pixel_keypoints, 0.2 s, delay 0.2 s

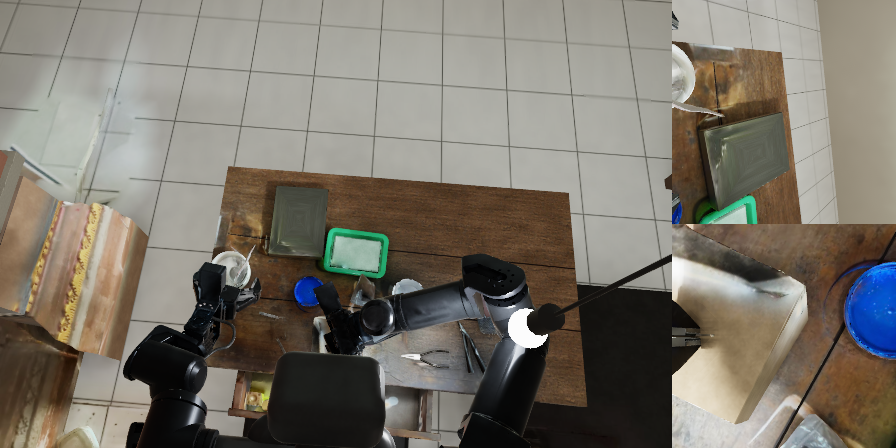R 17 301 1278, -1 35 94, 92 -36 15, 2. L -231 111 1181, 16 -53 83, 97 22 -5, 107. Camera 1348, 1 -36 -93

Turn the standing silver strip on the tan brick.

R508671500501686499513678501 L383625504419583508384570506
